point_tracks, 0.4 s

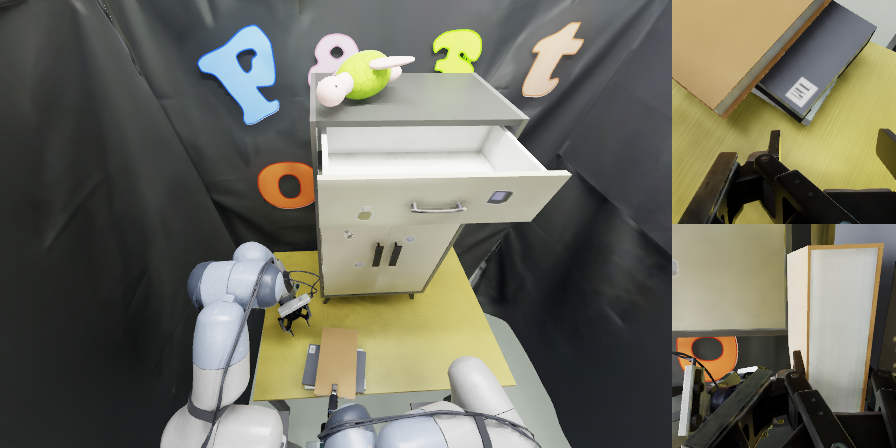R -6 660 1015, 9 -69 72, 0 72 69, 39. L -159 476 1137, 33 92 22, -84 39 -38, 74. Camera 1309, 1 -68 -73
0: (331.5, 426.5, 0.929)
1: (334.6, 386.6, 0.994)
2: (334.6, 390.6, 1.035)
10: (290.9, 307.5, 1.110)
11: (291.2, 336.0, 1.119)
12: (309.9, 324.4, 1.155)

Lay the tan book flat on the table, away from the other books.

0: (332.0, 425.9, 0.922)
1: (335.1, 387.1, 1.000)
2: (335.0, 388.4, 1.014)
10: (290.9, 307.5, 1.110)
11: (291.2, 335.9, 1.118)
12: (309.9, 324.4, 1.154)
